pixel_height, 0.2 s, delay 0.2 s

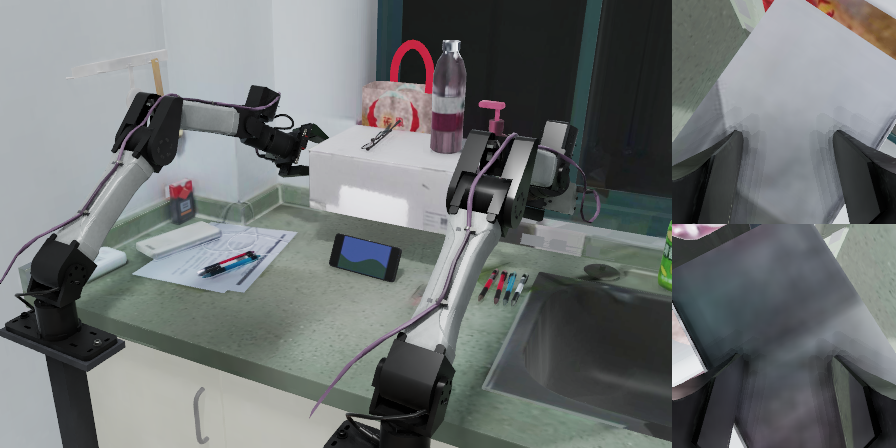R 314 442 1264, -13 41 90, -23 88 -43, 65. L -17 449 1454, 83 45 33, 26 -83 49, 66. Camera 621, 0 39 92, 100 0 0

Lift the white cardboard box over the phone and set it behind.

R476180187502493501501 L337160181500504497501
